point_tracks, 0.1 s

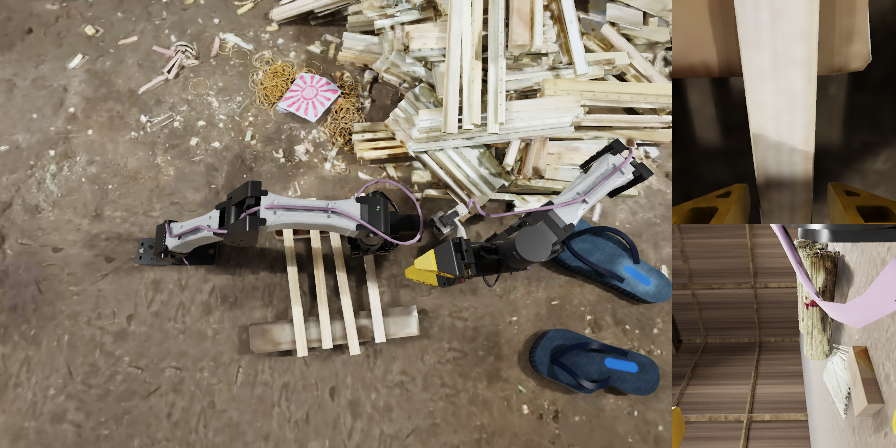R 142 79 717, -99 12 -3, 0 27 96, 92. L 79 55 999, 2 27 96, 99 -12 1, 35. Camera 1031, 0 -28 -96
0: (483.0, 260.1, 0.721)
1: (423.0, 262.8, 0.663)
2: (410.9, 273.4, 0.771)
10: (370.9, 234.8, 0.883)
11: (379.2, 245.1, 0.999)
12: (356.9, 247.9, 0.998)

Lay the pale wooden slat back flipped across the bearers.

10: (366.8, 233.5, 0.875)
11: (370.4, 243.8, 0.994)
12: (348.1, 246.3, 0.988)
